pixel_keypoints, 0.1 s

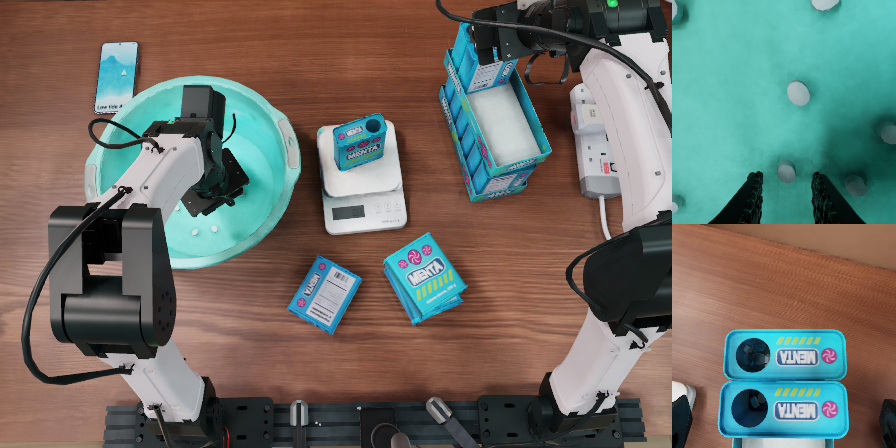R 232 -269 777, -16 -30 94, 96 -27 8, 88. L -192 -45 935, -4 21 98, 83 -54 16, 22. Camera 903, -2 -30 -95

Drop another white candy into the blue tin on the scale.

R714204500630222499707192500 L373431511396453510374472510
